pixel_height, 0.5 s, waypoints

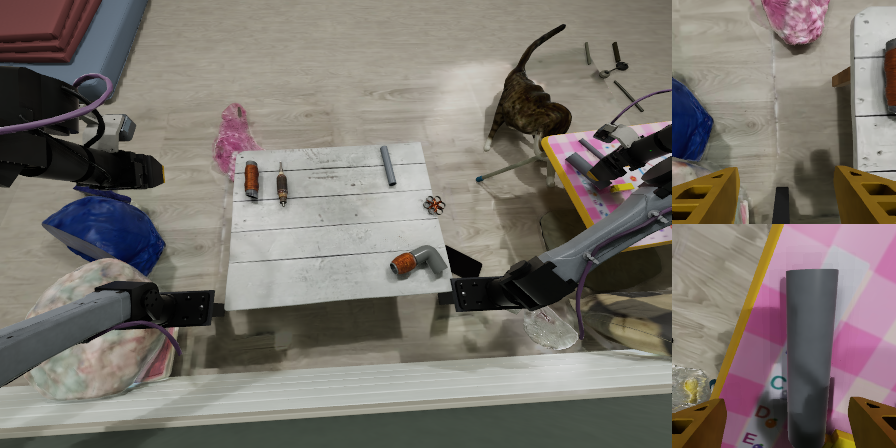R 760 562 382, -3 99 12, 83 -4 56, 65. L -384 434 260, -3 92 40, 100 1 6, 50. Camera 615, 2 94 34, 100 -2 0

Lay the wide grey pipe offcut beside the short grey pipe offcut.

R589171015505500495501 L142176182500500500501
